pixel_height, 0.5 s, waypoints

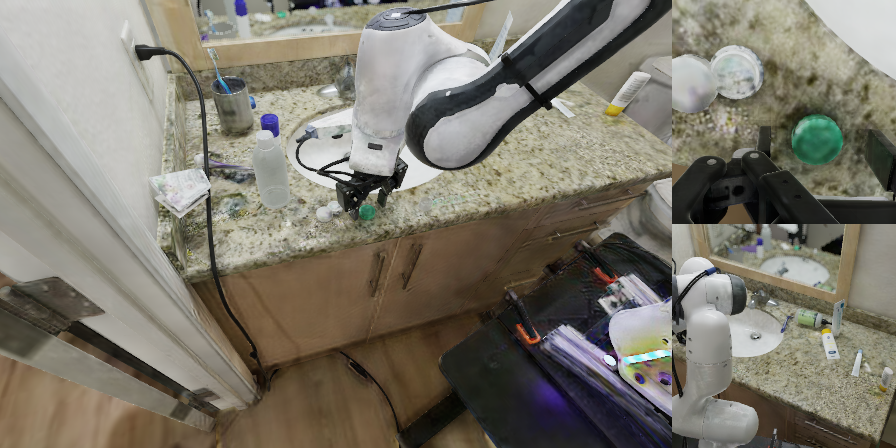R 78 493 422, 0 100 0, 86 0 51, 64. Camera 509, 2 79 61, 100 -3 0

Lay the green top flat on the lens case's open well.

R367209016500500500460
